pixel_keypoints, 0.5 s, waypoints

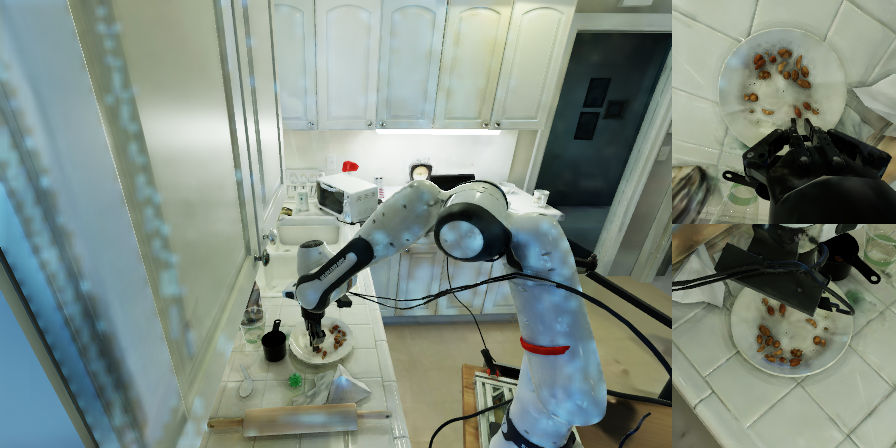R -68 376 1005, 0 94 35, 40 32 -86, 20. Camera 792, 0 -91 -41

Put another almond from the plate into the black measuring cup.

R481639506477678511484695504
